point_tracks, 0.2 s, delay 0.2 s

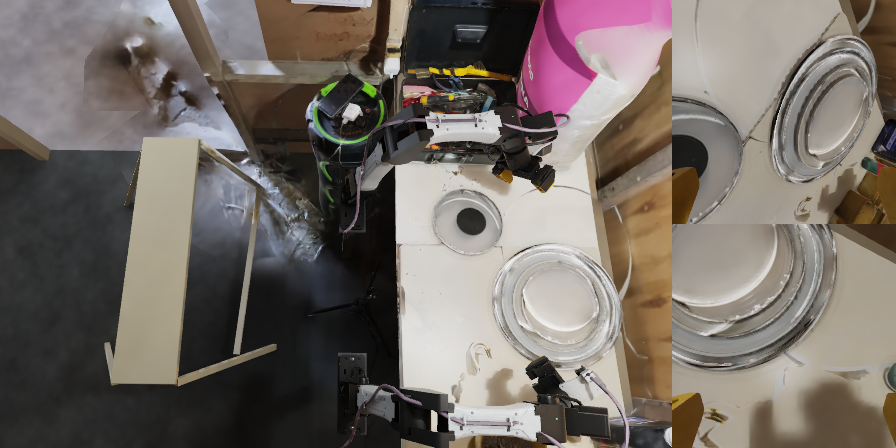R 527 375 1065, 50 -12 86, 56 80 -21, 93. L 506 -108 1203, 47 62 63, 58 32 -75, 93. Camera 1326, 0 -27 -96
0: (555.2, 406.9, 0.962)
1: (543.3, 362.2, 1.077)
2: (575.6, 404.2, 1.053)
10: (516.0, 151.0, 1.127)
11: (545.4, 188.9, 1.160)
12: (507.6, 178.1, 1.245)

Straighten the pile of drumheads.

0: (555.1, 406.6, 0.965)
1: (542.7, 362.0, 1.080)
2: (574.9, 403.8, 1.056)
10: (516.0, 151.0, 1.127)
11: (545.4, 189.0, 1.161)
12: (507.5, 178.2, 1.245)
